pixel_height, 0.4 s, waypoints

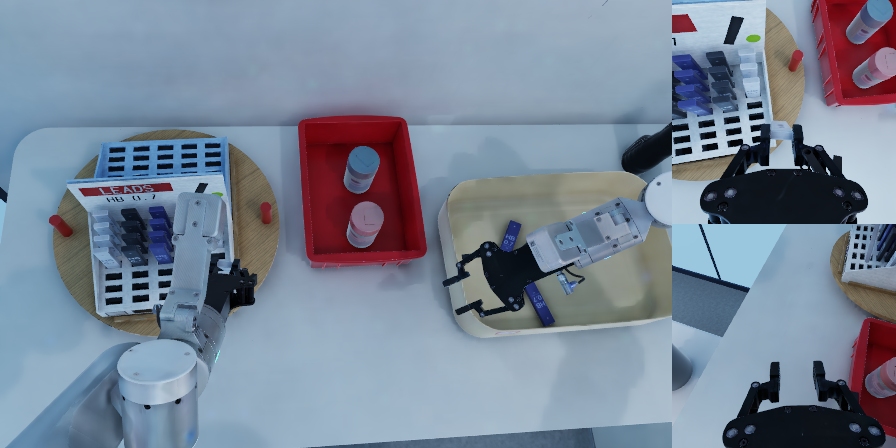R 226 678 172, -79 55 -29, -39 -8 92, 31. L -71 672 194, 9 75 66, 100 -7 -6, 19. Camera 868, 9 93 36, 100 -10 0

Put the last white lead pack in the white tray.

R473297190500500500501 L211253192488485504488
